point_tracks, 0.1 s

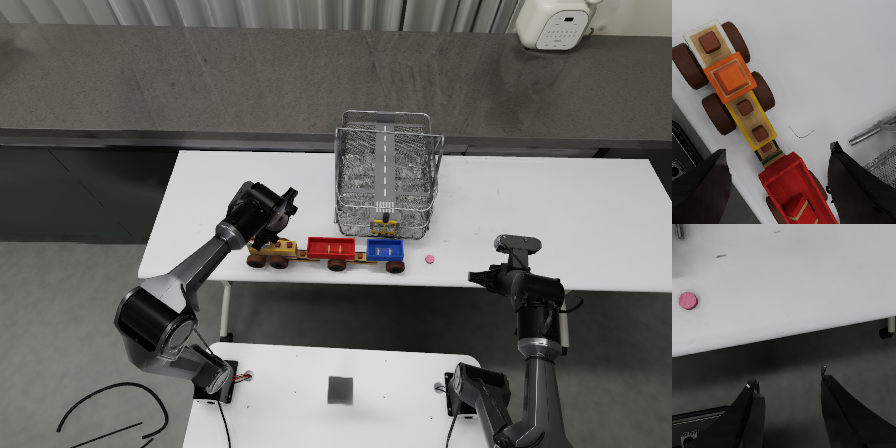R 359 117 797, 17 3 99, 98 11 -17, 31. L -136 1 870, -2 18 98, 52 -84 16, 53. Camera 938, -1 -53 -85
0: (517.7, 284.5, 0.679)
1: (487.5, 275.8, 0.802)
2: (512.2, 279.0, 0.793)
10: (271.4, 214.3, 0.752)
11: (287.4, 211.8, 0.876)
12: (270.8, 237.3, 0.864)

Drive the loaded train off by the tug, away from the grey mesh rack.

0: (518.4, 281.4, 0.678)
1: (487.6, 269.4, 0.801)
2: (511.9, 274.5, 0.793)
10: (265.2, 208.7, 0.771)
11: (277.3, 208.5, 0.896)
12: (266.5, 236.2, 0.878)
